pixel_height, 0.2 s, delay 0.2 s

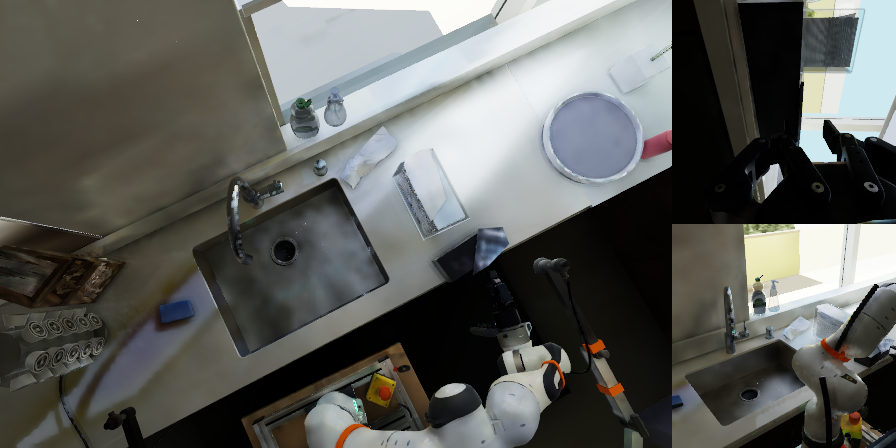R 494 1262 20, -27 8 96, -2 -100 8, 41. Camera 1332, 0 99 14, 100 0 0

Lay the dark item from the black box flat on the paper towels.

R487267065497502499499
